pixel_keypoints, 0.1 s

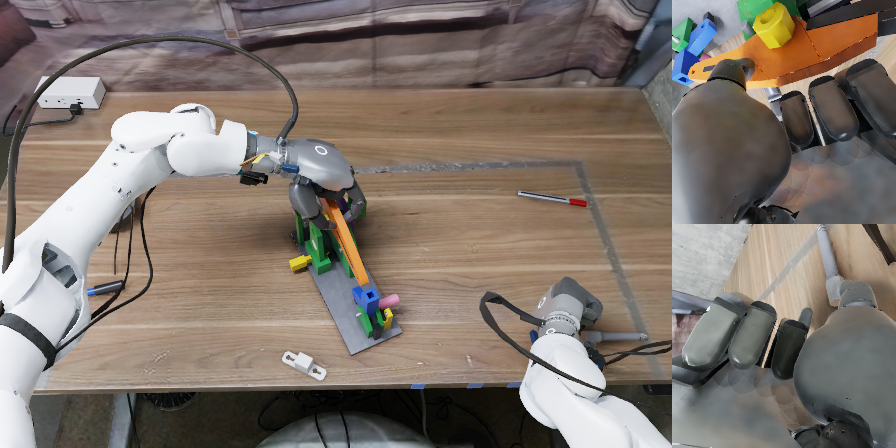R 423 179 891, 84 28 47, 5 82 -57, 35, tips -44 -139 236, -42 -185 236, -14 -141 137, 7 -140 130, 21 -146 122. L 6 -2 879, 13 67 73, 81 -49 31, 13, tips -55 159 216, -56 179 216, -25 149 131, -6 151 126, 10 156 118. Camera 877, 0 -57 -82

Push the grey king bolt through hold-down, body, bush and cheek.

R702636500743633501755682498t500500500i500500500m500500500r500500500 L494423506509497503500507507t500499500i500501500
